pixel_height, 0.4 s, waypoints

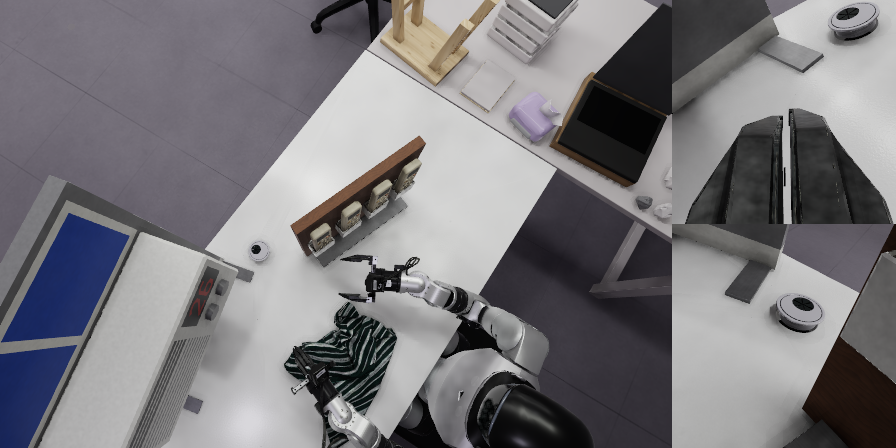R 23 935 86, -97 20 11, 6 -24 97, 78. L -88 951 -85, -61 21 77, 78 35 52, 0. Camera 1089, 0 97 23, 100 0 0

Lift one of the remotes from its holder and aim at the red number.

R343274164497512502500 L299349144498499503500
